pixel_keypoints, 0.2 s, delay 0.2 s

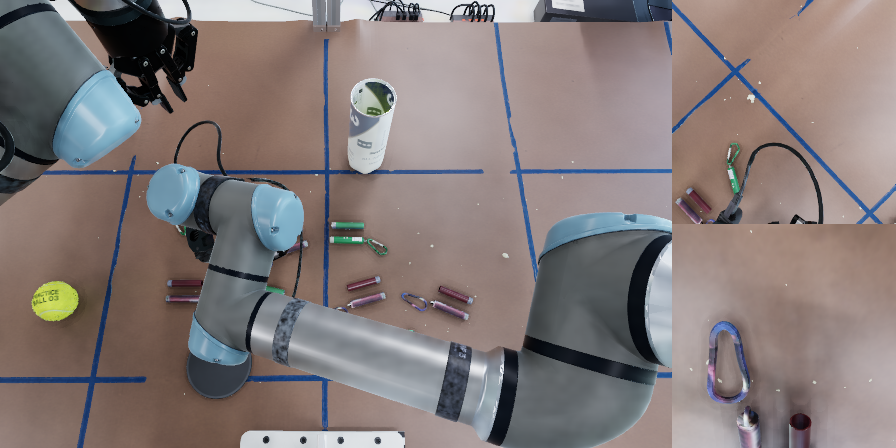R -89 15 828, 39 18 90, -33 -88 33, 14. L -224 -172 592, 0 36 93, 68 -68 26, 22. Camera 795, 1 -35 -94

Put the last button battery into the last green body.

R415485467455519470449490472 L299210500350297501324328499
